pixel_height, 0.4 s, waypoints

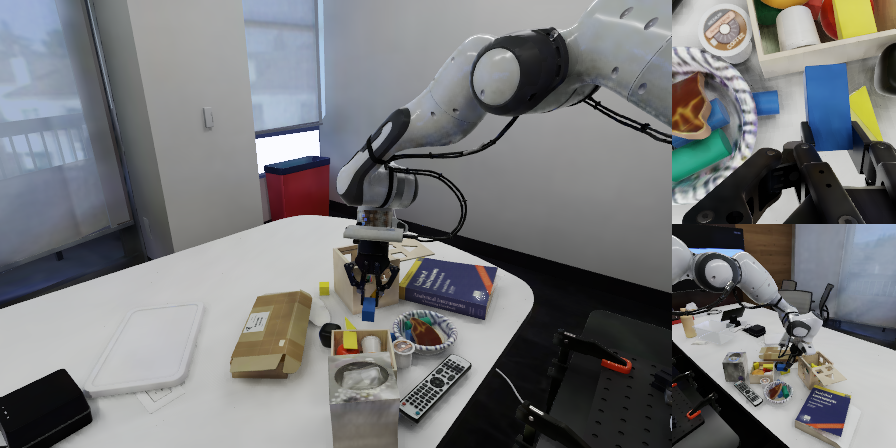R 67 527 816, -10 90 -42, -98 0 22, 30. Camera 616, -1 37 93, 100 3 0

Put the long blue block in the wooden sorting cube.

R365260191506509498470
